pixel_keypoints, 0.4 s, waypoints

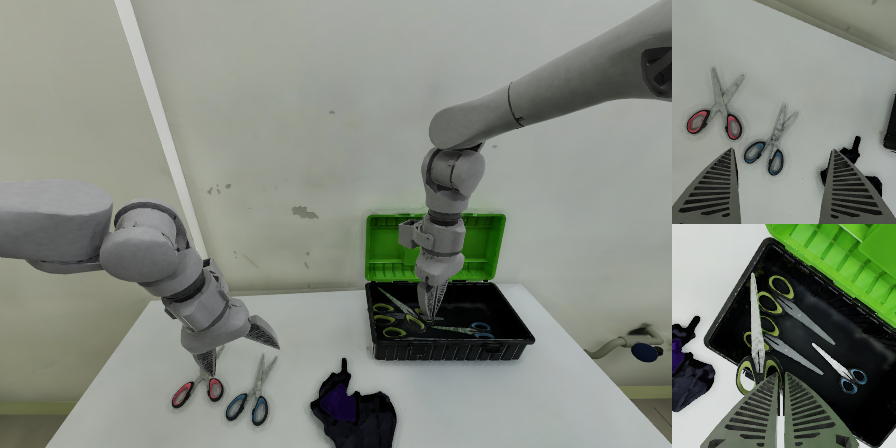R 215 200 623, 6 88 47, 82 -31 48, 5. L -180 263 539, 13 74 66, 93 -32 18, 118. Base. Camera 626, -1 -86 -50

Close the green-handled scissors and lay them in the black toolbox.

R661551545648614545652609539 L344679548402714524327737534 B500500500
